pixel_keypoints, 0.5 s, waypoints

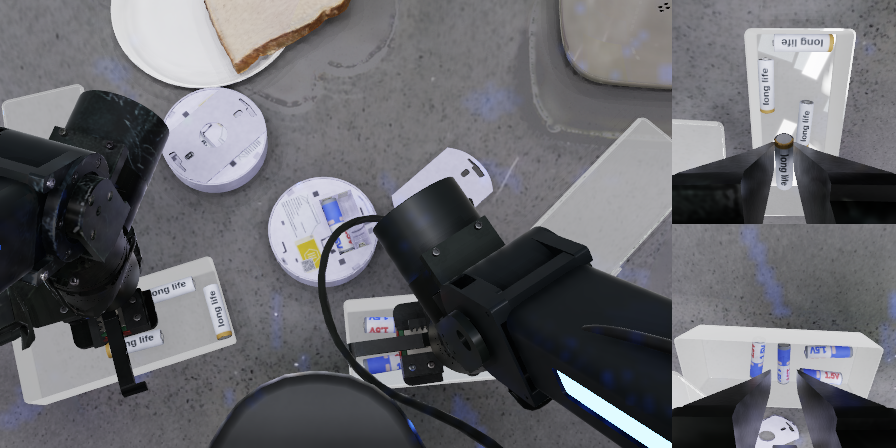R 95 100 664, 0 22 97, -99 13 -3, 22. L -175 65 660, -9 34 94, 32 90 -29, 13. Camera 719, 0 -30 -95

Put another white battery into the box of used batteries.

R636677553634689544591698544 L276576571302650562296618556
